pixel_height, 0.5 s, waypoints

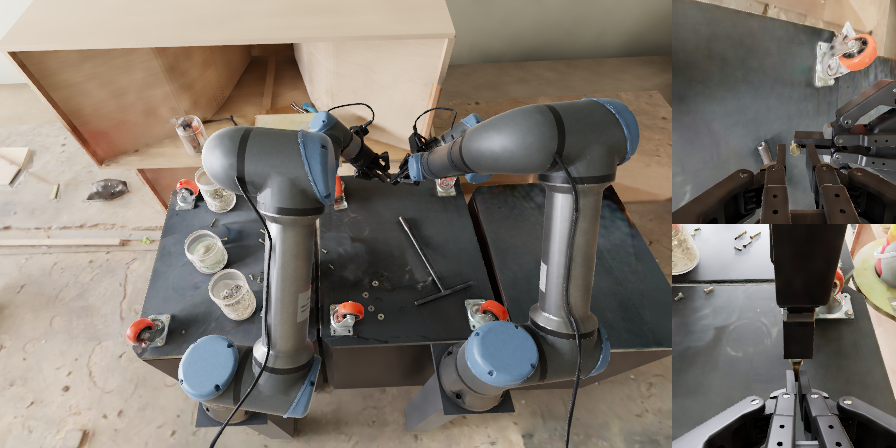R 175 946 811, -68 73 -3, -4 0 100, 5. L 141 923 810, 64 77 3, 77 -64 3, 19. Camera 1089, -2 83 56, 100 2 0

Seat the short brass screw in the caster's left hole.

R395181142500500500495 L388179155500500500501
